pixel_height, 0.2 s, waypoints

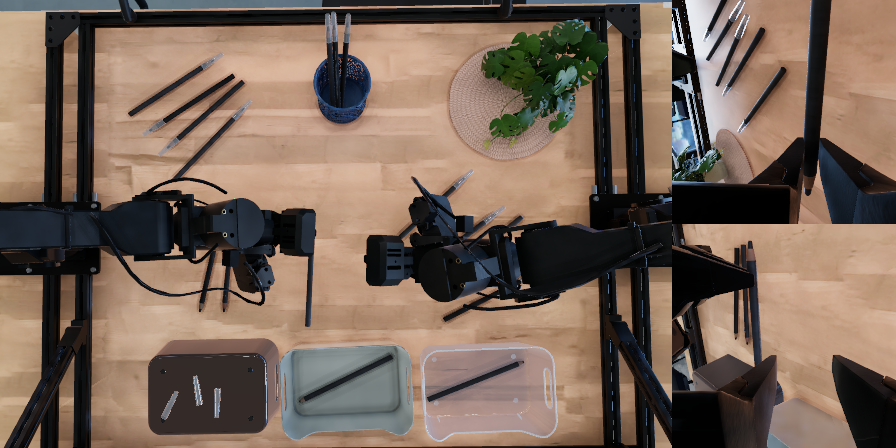R 56 726 -19, -70 71 1, 71 70 -2, 29. L -47 762 22, 74 67 -2, -67 74 5, 7. Camera 859, -1 100 4, 100 1 0

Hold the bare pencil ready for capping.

R362260114500500527499 L341228109497495477493
